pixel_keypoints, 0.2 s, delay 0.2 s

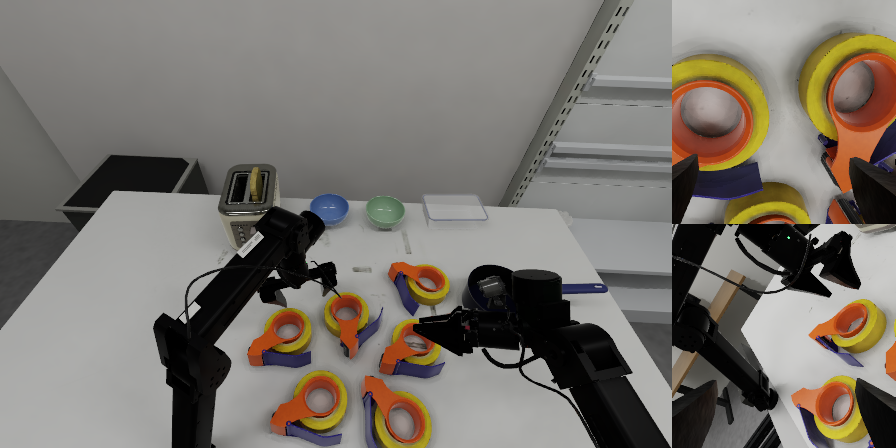R 149 175 557, -93 4 36, 37 16 92, 86. L -74 172 747, 12 70 70, 97 -22 6, 87. Camera 802, 2 -70 -72

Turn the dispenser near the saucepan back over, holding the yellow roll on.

R660661518579661524589649525 L454568499488610496440625492
